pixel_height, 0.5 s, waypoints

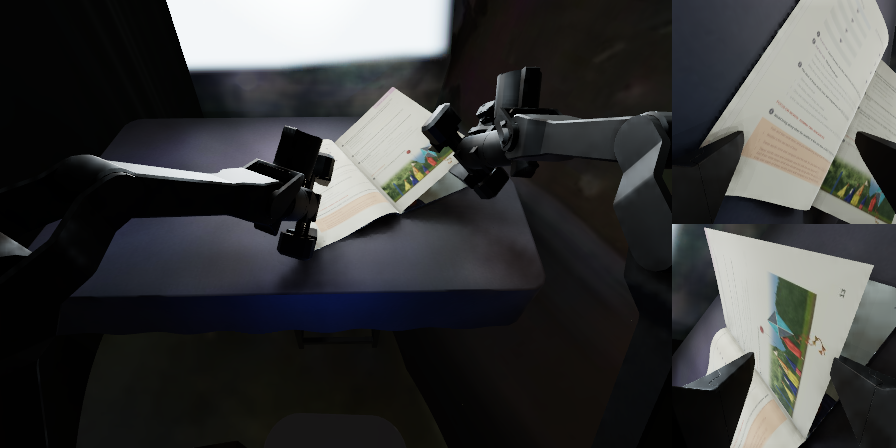R 204 390 533, -30 63 72, 70 65 -28, 56. L -42 445 454, 24 71 66, 25 -70 67, 86. Camera 489, -1 74 68, 100 2 0

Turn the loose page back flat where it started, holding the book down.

R446164075488510509508 L318209040499500501500
